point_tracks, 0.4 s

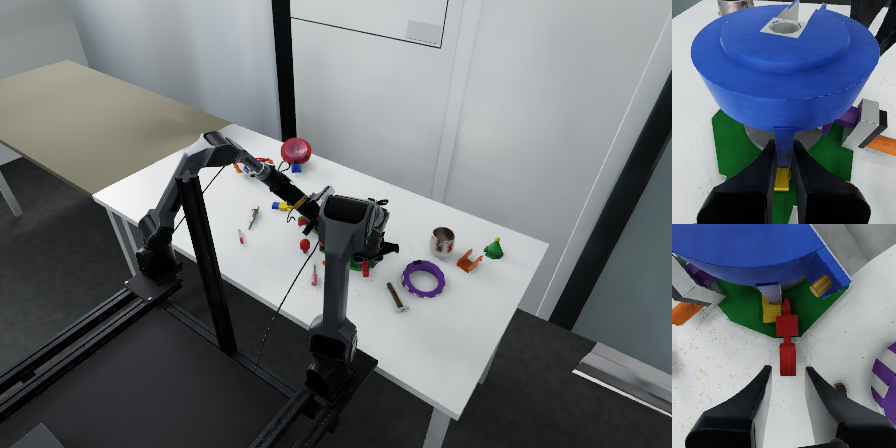R 86 110 1264, -1 60 80, 100 -3 4, 26. L 0 22 1392, 76 64 8, -42 59 -69, 12. Camera 948, 1 -77 -63
0: (369.7, 238.8, 1.168)
1: (358.3, 263.5, 1.263)
2: (374.7, 262.9, 1.265)
10: (306.5, 206.0, 1.383)
11: (334.0, 234.2, 1.381)
12: (338.3, 228.0, 1.403)

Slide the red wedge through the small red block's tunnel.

0: (369.7, 238.8, 1.168)
1: (358.3, 263.5, 1.264)
2: (374.7, 262.9, 1.266)
10: (308.4, 210.5, 1.371)
11: (339.9, 234.4, 1.377)
12: (341.7, 230.4, 1.392)
